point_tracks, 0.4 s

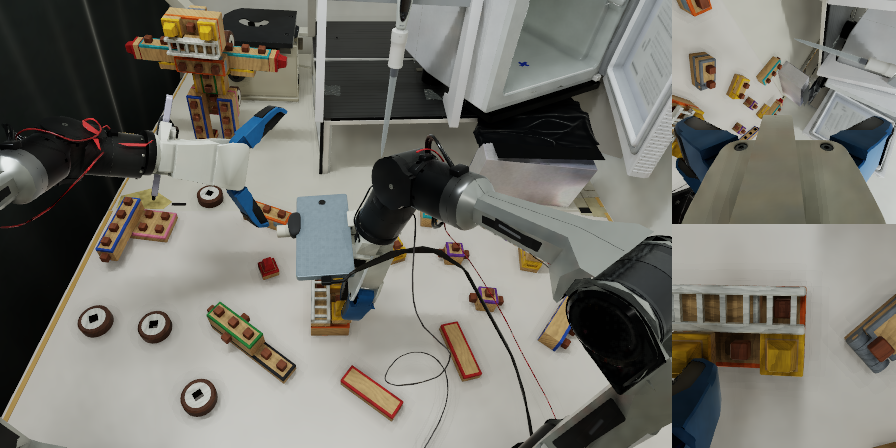R 18 128 734, -26 64 72, -4 -76 65, 16. L -88 -85 720, 78 0 62, 19 -95 -23, 47. Camera 705, 5 -66 -75
0: (371.4, 261.2, 0.648)
1: (347.9, 315.5, 0.723)
2: (346.6, 295.7, 0.746)
10: (205.0, 162.4, 0.645)
11: (282.8, 147.3, 0.712)
12: (276.0, 189.7, 0.728)

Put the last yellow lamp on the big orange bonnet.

0: (371.2, 263.9, 0.652)
1: (347.2, 314.0, 0.730)
2: (346.6, 303.1, 0.744)
10: (205.0, 162.5, 0.645)
11: (282.8, 147.0, 0.712)
12: (276.0, 189.9, 0.728)
